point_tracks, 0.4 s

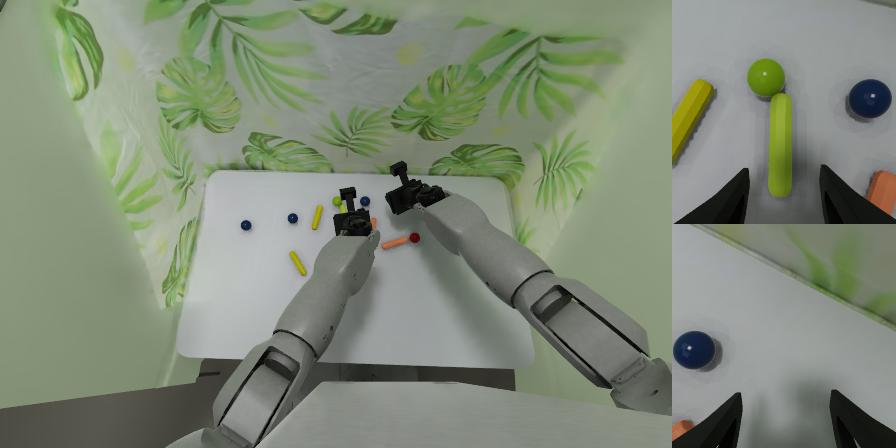R 184 -92 1032, -28 -18 94, 88 -44 18, 55. L 37 -18 1010, -11 -23 97, 98 -19 7, 44. Base. Head 0 66. Camera 984, -1 -39 -92
0: (414.6, 198.6, 0.919)
1: (385.0, 199.5, 1.025)
2: (405.4, 189.3, 1.039)
10: (354.6, 227.7, 0.894)
11: (358.4, 216.3, 1.013)
12: (337.8, 220.2, 1.008)
base: (0.000, 0.000, 0.000)
head: (0.000, 1.154)

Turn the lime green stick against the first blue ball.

0: (414.5, 198.7, 0.920)
1: (384.7, 199.6, 1.027)
2: (405.4, 189.3, 1.040)
10: (354.9, 226.9, 0.899)
11: (358.8, 215.6, 1.017)
12: (338.0, 219.4, 1.012)
